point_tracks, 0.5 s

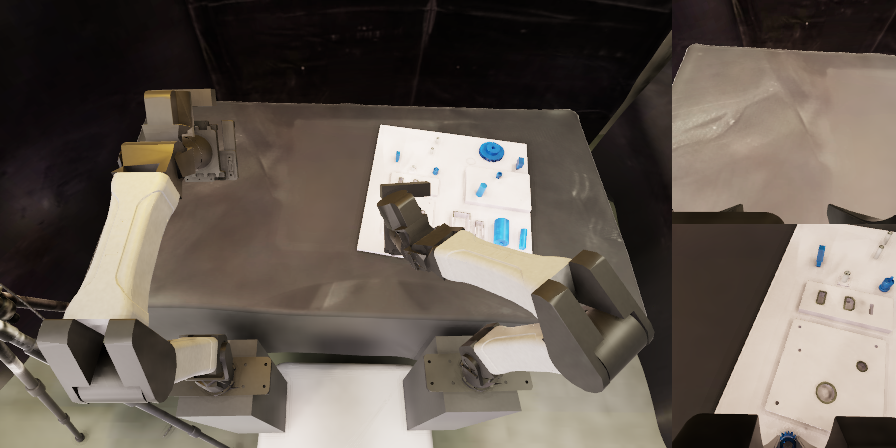R 129 35 890, -6 -25 97, 100 -7 4, 12. L -232 -101 769, 0 -27 96, 100 -2 -1, 73. Camera 821, -1 -51 -86
0: (407.5, 257.9, 0.774)
1: (387.6, 240.5, 0.889)
2: (402.0, 239.4, 0.891)
10: (192.2, 181.7, 0.653)
11: (238.2, 170.4, 0.769)
12: (189.2, 171.5, 0.769)

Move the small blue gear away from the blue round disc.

0: (408.1, 260.2, 0.775)
1: (391.6, 242.1, 0.891)
2: (400.6, 241.5, 0.891)
10: (192.2, 181.8, 0.653)
11: (238.2, 170.5, 0.769)
12: (189.3, 171.6, 0.769)
